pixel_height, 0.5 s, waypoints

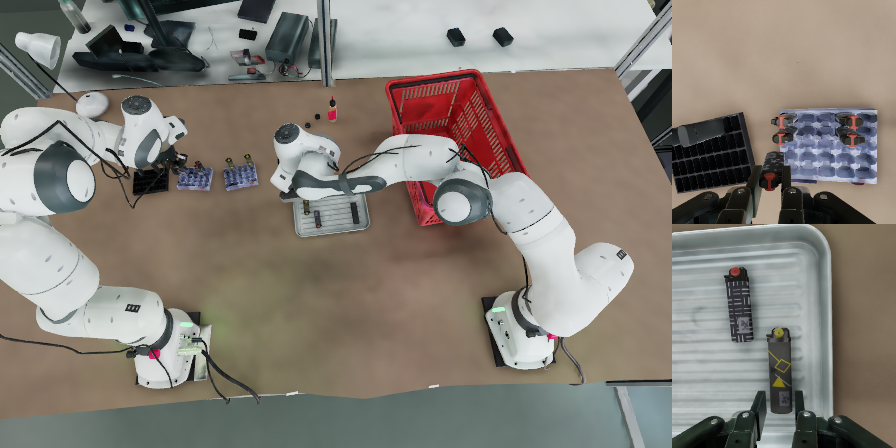R -123 1136 613, 3 100 0, -99 3 -12, 28. L -574 1066 689, -17 98 10, 98 17 -6, 20. Camera 1166, -1 91 41, 100 1 0

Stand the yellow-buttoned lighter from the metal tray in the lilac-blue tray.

R305197018500500500501 L176168088500498499480
